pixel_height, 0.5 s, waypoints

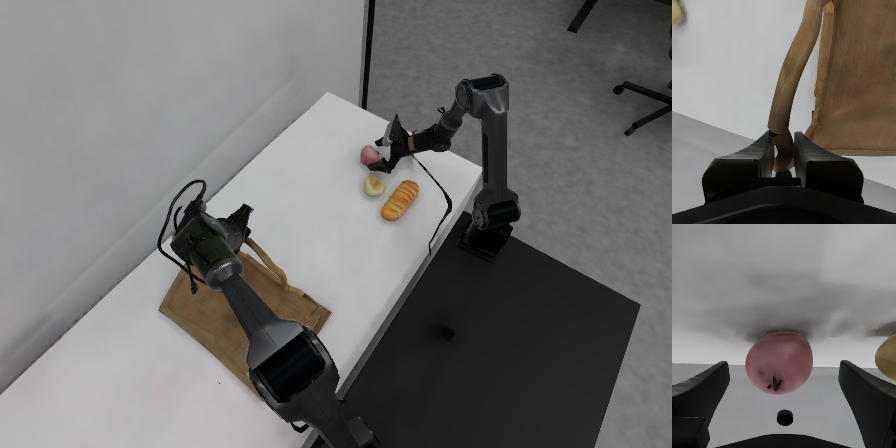R 125 981 836, -78 59 21, -27 -1 -96, 98. L -210 740 404, 4 88 48, -54 42 -73, 16. Camera 1021, 0 86 51, 100 0 0

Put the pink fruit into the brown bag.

R372156029502499502501 L239237281500500500495
